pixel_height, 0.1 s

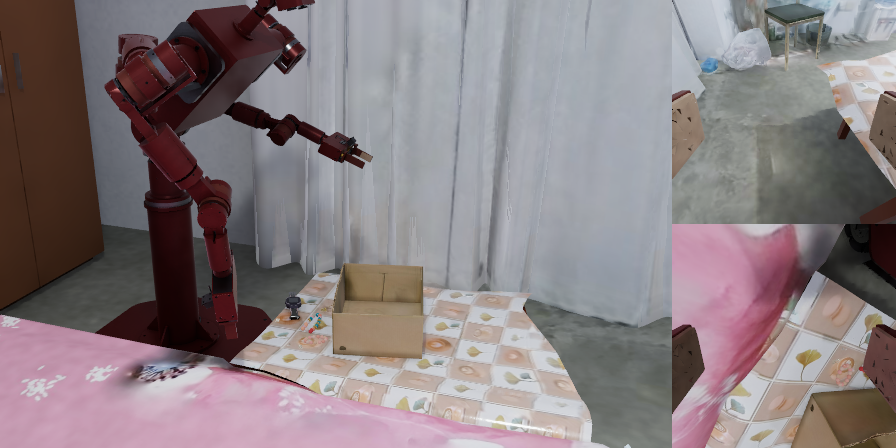R -229 732 1390, 4 95 30, -13 -29 95, 74. L 93 607 2269, 87 39 -31, -34 0 -94, 74. Camera 905, 0 34 94, 100 0 0

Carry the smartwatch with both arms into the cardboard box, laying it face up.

R244326136493459505500 L365160300500500500500
